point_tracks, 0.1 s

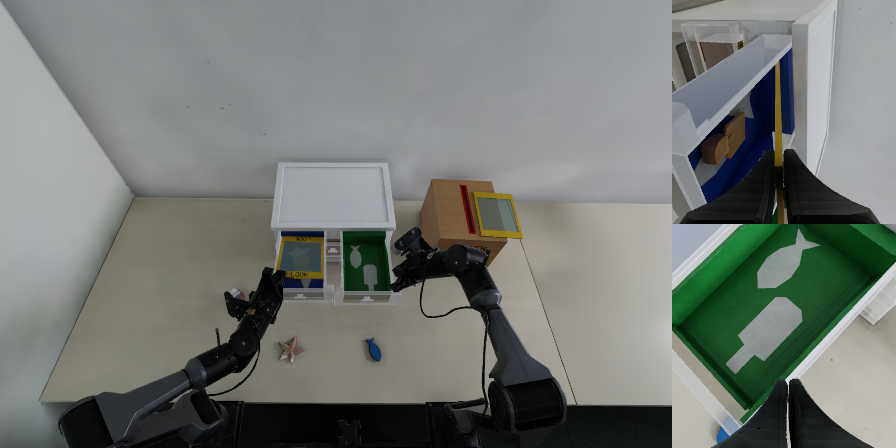R 156 118 896, -45 21 87, 72 -49 49, 0. L -138 129 877, 23 -55 80, 5 -82 -57, 4. Camera 1055, 2 -57 -82
0: (430.7, 265.8, 0.792)
1: (395.6, 273.3, 0.891)
2: (400.6, 268.9, 0.901)
10: (260.1, 312.9, 0.781)
11: (279.6, 272.7, 0.870)
12: (280.0, 279.9, 0.884)

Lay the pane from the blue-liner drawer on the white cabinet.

0: (465.5, 288.2, 0.765)
1: (427.2, 284.3, 0.872)
2: (433.3, 280.7, 0.879)
10: (257.3, 320.6, 0.755)
11: (277.5, 275.3, 0.836)
12: (278.2, 280.8, 0.849)
